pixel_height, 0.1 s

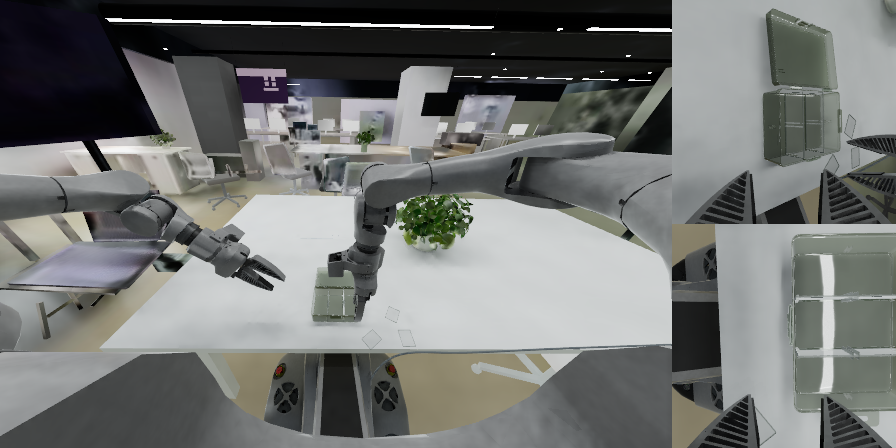R 74 515 369, -3 100 0, 4 0 100, 50. L -177 439 405, 71 71 6, 71 -71 -1, 50. Base. Camera 601, 1 50 87, 100 -2 0

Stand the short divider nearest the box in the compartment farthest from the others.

R360313082499517500502 L275282162500500500501 B500500500
